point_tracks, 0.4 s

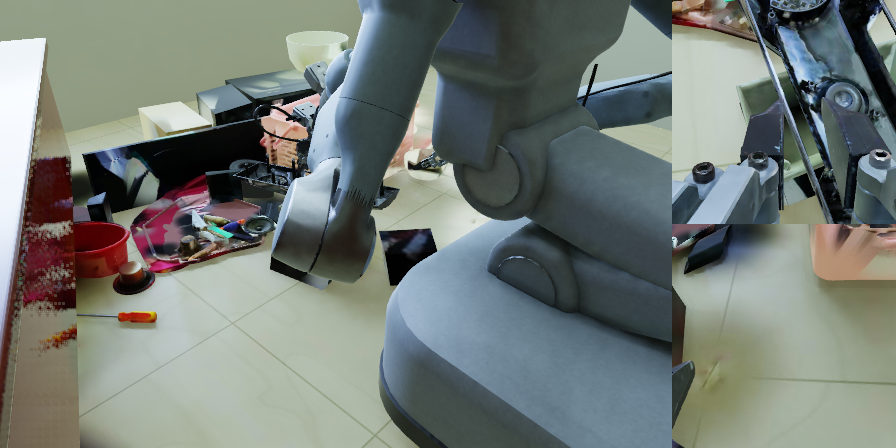R 213 -151 1278, -63 23 74, 62 -42 66, 101. L -69 -119 1126, -34 41 84, 77 -39 50, 19. Camera 780, 0 -85 -53
0: (464.2, 144.4, 1.189)
1: (410.8, 170.3, 1.237)
2: (436.3, 153.1, 1.318)
10: (321.7, 137.2, 1.025)
11: (311.0, 165.2, 1.136)
12: (296.5, 171.3, 1.117)

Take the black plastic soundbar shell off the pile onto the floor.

10: (330.3, 149.0, 1.057)
11: (306.7, 175.9, 1.157)
12: (295.6, 181.8, 1.131)
